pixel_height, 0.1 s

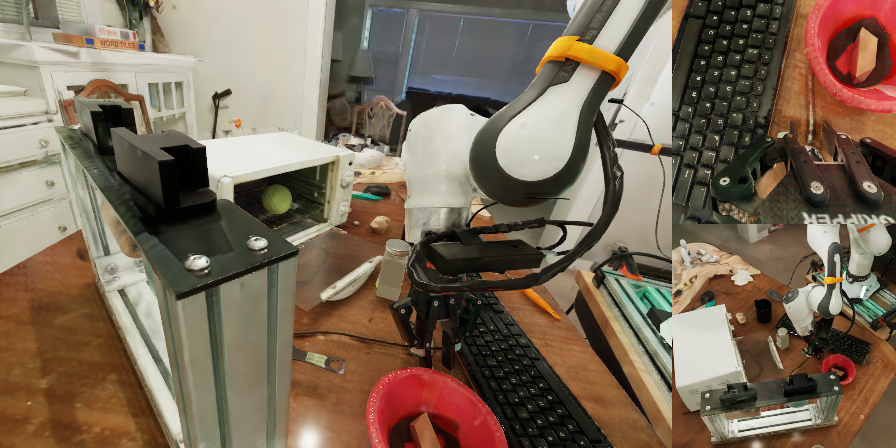R 183 361 322, 12 91 -40, -96 1 -27, 29. Camera 384, 5 45 89, 99 -11 0

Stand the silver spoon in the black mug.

R433365018500500501496
